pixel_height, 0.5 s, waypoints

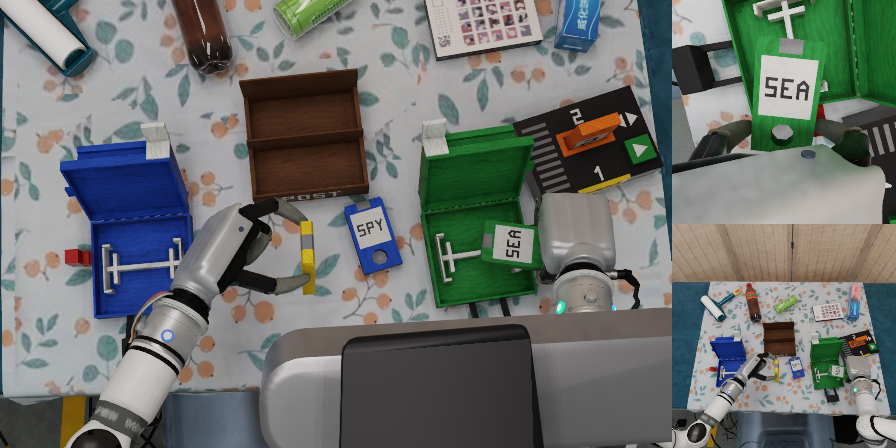R 257 1016 166, -15 98 -12, 5 13 99, 54, tips -9 66 129, -8 140 137, -14 92 79, -32 91 75, -51 96 71. L -39 915 147, 94 33 -1, -4 13 99, 54, tips -4 61 136, -2 135 144, 8 87 85, 26 89 81, 44 95 78. Camera 1102, 0 98 19, 100 0 0

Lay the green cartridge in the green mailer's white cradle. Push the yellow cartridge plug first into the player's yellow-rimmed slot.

R521243085499481501455t500500500i500500500 L304248191501500497454t500500500i500500500r500500500
